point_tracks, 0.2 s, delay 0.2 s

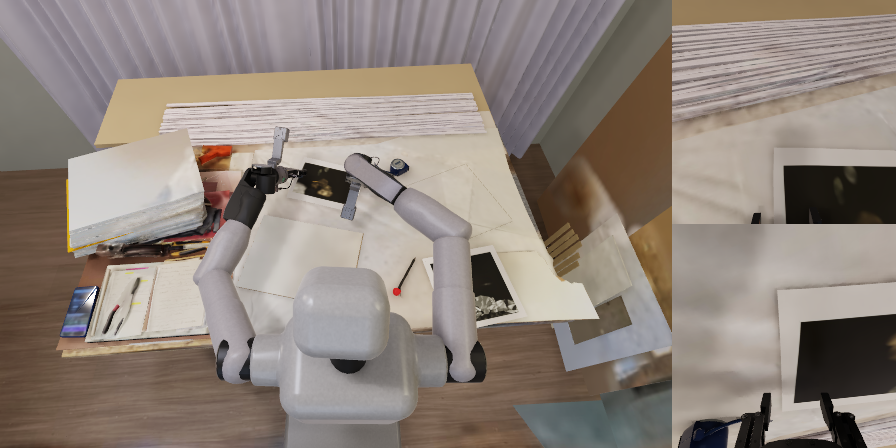R 79 -145 1310, 5 3 100, -95 -31 6, 47. L -142 -194 1340, 29 -21 93, 95 18 -26, 47. Camera 1083, -1 -52 -86
0: (358.2, 178.0, 1.190)
1: (366.9, 186.2, 1.307)
2: (349.1, 180.5, 1.312)
10: (283.1, 173.6, 1.228)
11: (305.6, 172.2, 1.332)
12: (288.7, 169.6, 1.349)

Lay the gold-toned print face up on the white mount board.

0: (357.9, 180.1, 1.199)
1: (366.4, 188.0, 1.317)
2: (348.9, 182.3, 1.321)
10: (282.9, 175.2, 1.237)
11: (305.2, 173.7, 1.340)
12: (288.5, 171.1, 1.357)
